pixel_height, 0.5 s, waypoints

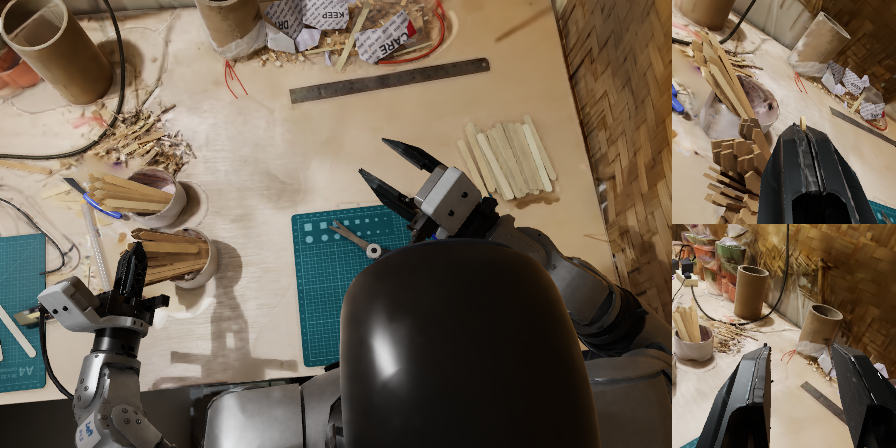R 36 520 222, -79 3 62, 59 -25 76, 34. L -259 638 156, 1 19 98, 82 -56 10, 1. Camera 759, -2 96 28, 100 2 0

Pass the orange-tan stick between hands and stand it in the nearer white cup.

R380161239500500500501 L145251108501501499499
